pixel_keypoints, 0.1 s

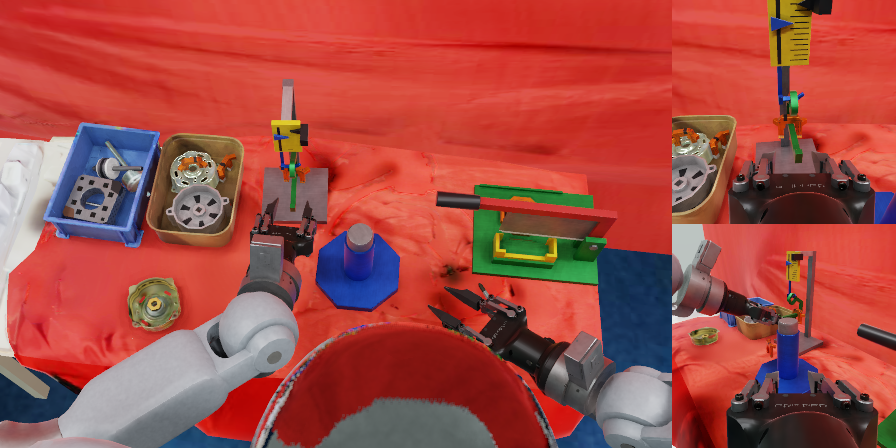R 150 107 1051, -70 -40 59, 67 -66 34, 35. L -69 -32 1164, 10 -56 82, 99 10 -5, 45. Camera 1107, 0 -46 -89

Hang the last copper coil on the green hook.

R677676500595632501616595499 L444554489479488490435480490
